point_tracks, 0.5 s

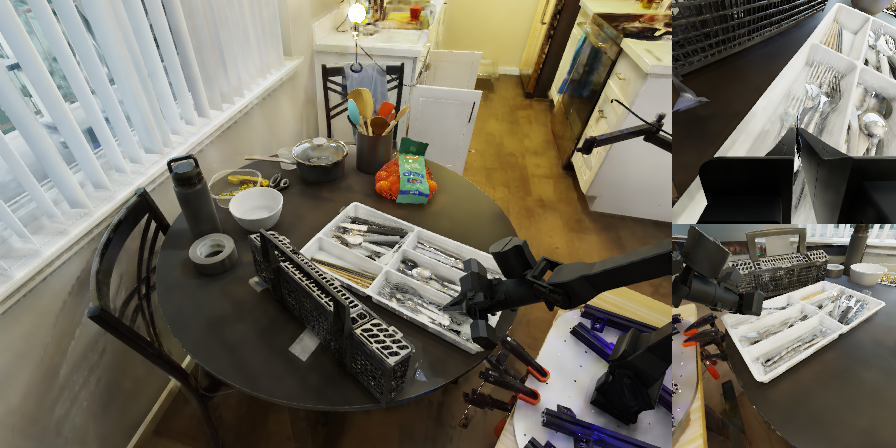R 249 189 786, -70 37 61, 13 -77 62, 1. Camera 721, -2 -76 -65
0: (501.9, 296.1, 0.713)
1: (448.8, 313.8, 0.780)
2: (448.2, 305.1, 0.793)

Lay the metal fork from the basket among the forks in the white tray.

0: (501.9, 296.5, 0.715)
1: (449.5, 318.9, 0.775)
2: (448.2, 302.4, 0.800)
